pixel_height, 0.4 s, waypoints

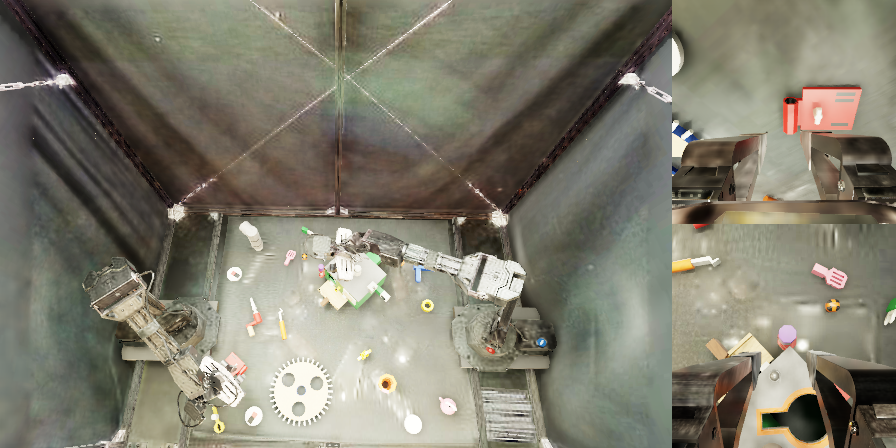R -15 1094 407, -51 86 2, -1 -3 100, 34. L -280 1195 102, 17 96 20, -77 0 64, 26. Camera 1250, 1 90 44, 100 -1 0

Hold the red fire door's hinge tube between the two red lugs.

R326265142499501500501 L239372039501500502499
